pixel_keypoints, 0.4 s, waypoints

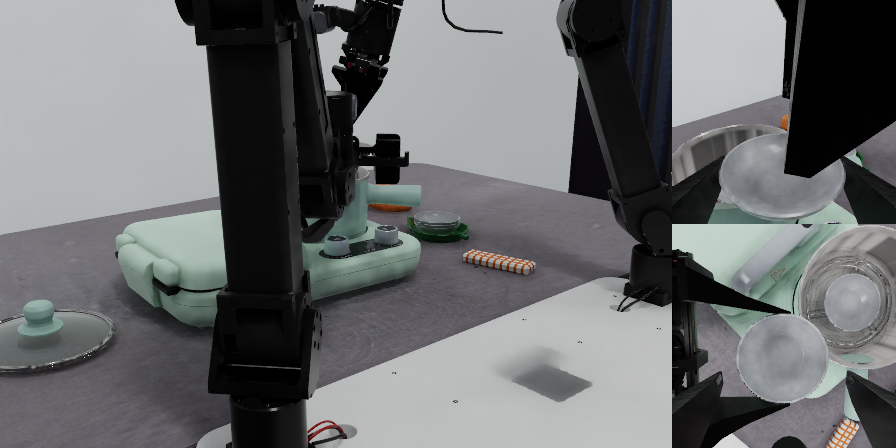R 20 -138 945, -24 92 31, 11 -29 95, 87. L 9 -94 952, 12 -25 96, 99 3 -12, 77. Camera 361, 0 -96 -27

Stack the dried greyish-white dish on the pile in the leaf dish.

R538206501511357499519335503 L495417500539393501475391499
